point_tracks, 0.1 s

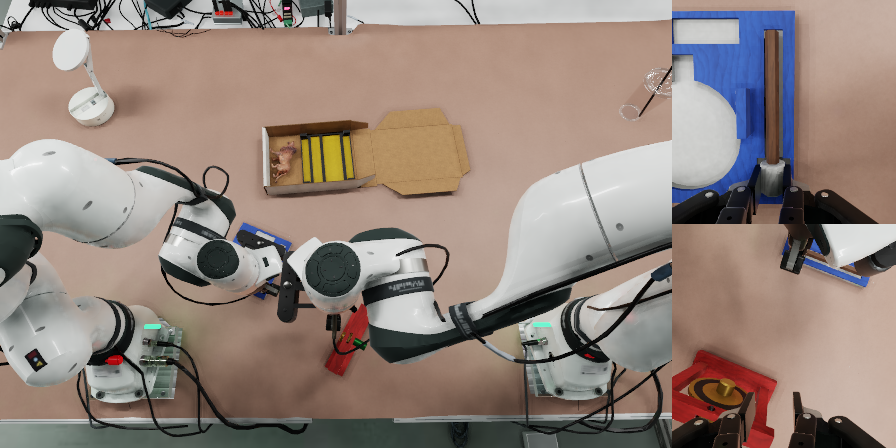R -2 156 833, -1 28 96, 6 -96 28, 36. L -194 161 1025, 4 30 95, 92 37 -15, 21. Camera 1037, -1 -34 -94
0: (335.9, 291.6, 0.718)
1: (334.4, 311.9, 0.825)
2: (336.1, 284.8, 0.841)
10: (249.5, 278.7, 0.910)
11: (268.1, 289.6, 1.022)
12: (253.9, 283.3, 1.028)

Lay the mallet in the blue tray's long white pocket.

0: (353.1, 306.5, 0.708)
1: (349.3, 325.1, 0.815)
2: (355.6, 298.1, 0.830)
10: (250.3, 279.1, 0.913)
11: (264.9, 288.4, 1.026)
12: (258.1, 285.4, 1.029)
